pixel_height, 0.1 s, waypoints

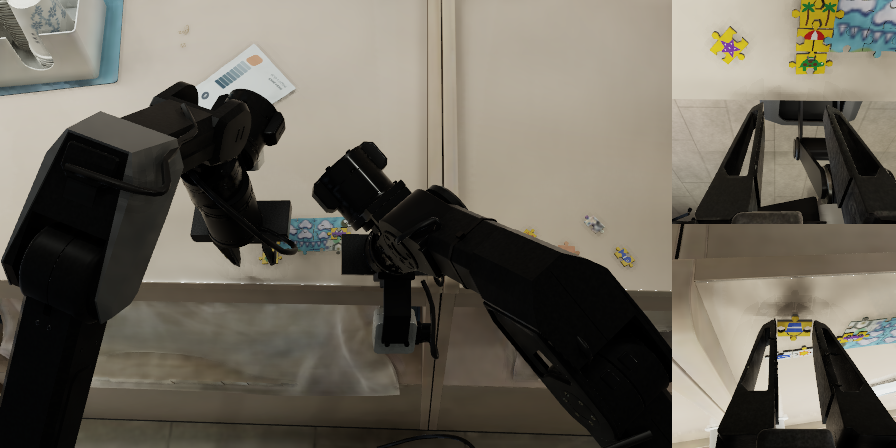R -13 839 370, -13 93 34, -99 -13 -1, 19. L -163 822 370, 1 100 -10, 100 -1 -4, 33. Camera 862, -8 89 44, 100 8 0

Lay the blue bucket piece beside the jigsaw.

R382265014501500500495 L255257040500500501501
